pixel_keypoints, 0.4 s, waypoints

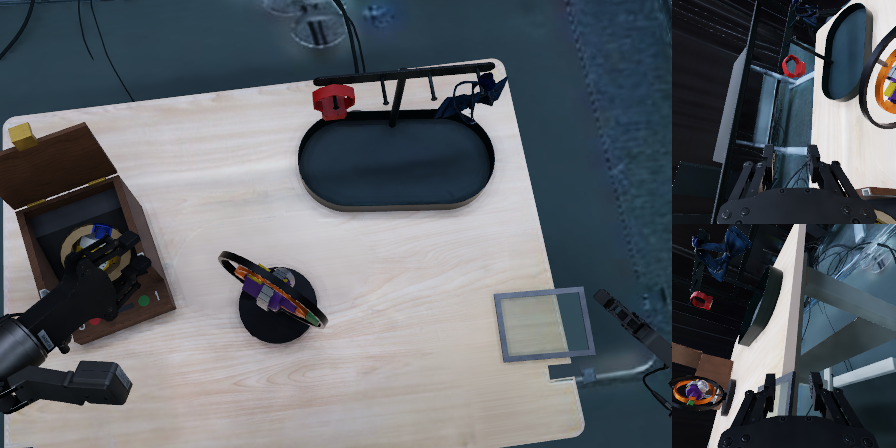R 388 107 1127, -66 -65 37, 40 11 91, 32. L -223 32 861, 63 -60 49, 16 72 68, 31. Camera 1121, 0 -30 -95

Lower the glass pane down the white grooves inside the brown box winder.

R825795486772682484769688486 L213652501307566499293522503
